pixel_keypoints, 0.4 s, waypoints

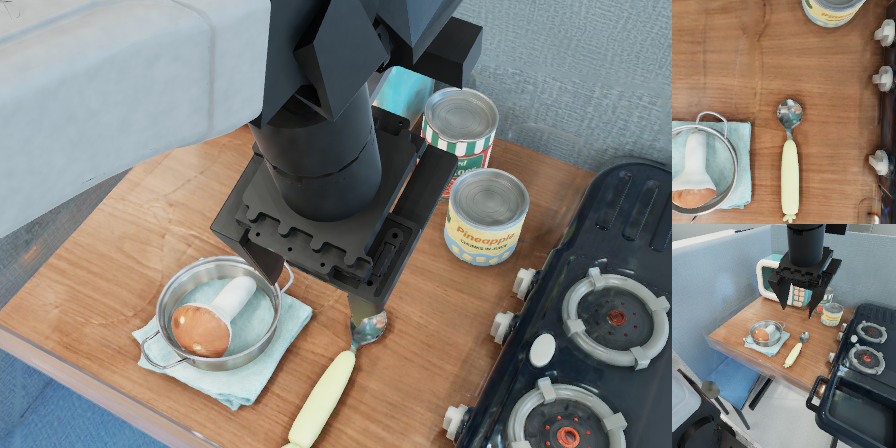R -13 43 505, 13 37 92, 88 39 -28, 60. Camera 588, 0 -60 -80

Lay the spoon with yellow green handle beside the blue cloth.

R444496509428572504530650505
